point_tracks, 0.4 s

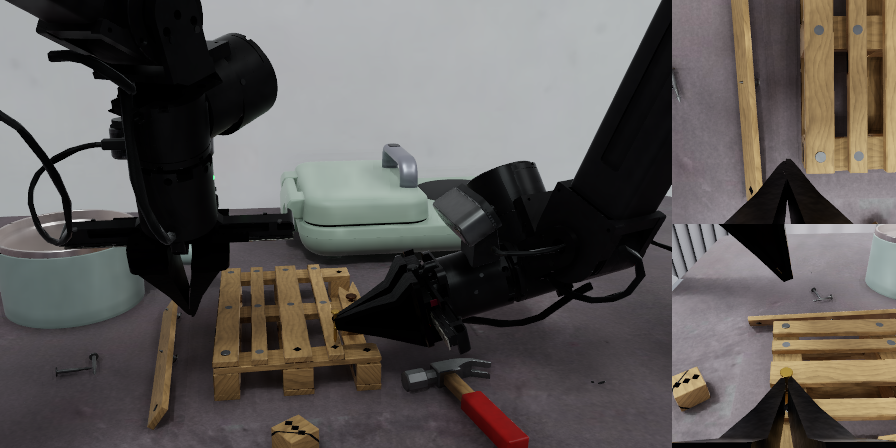R 10 85 566, -96 28 -4, -12 -29 95, 2. L -121 66 540, -4 80 61, 99 -4 12, 0. Camera 315, 0 -95 -30
0: (477.9, 281.8, 0.570)
1: (348.9, 326.9, 0.556)
2: (345.4, 316.2, 0.576)
10: (174.1, 183.0, 0.468)
11: (202.5, 302.6, 0.541)
12: (178.0, 303.9, 0.539)

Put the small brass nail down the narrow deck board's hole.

0: (476.9, 292.5, 0.575)
1: (348.4, 336.3, 0.560)
2: (345.2, 326.1, 0.579)
10: (174.2, 183.2, 0.467)
11: (202.6, 302.6, 0.541)
12: (178.1, 303.9, 0.539)
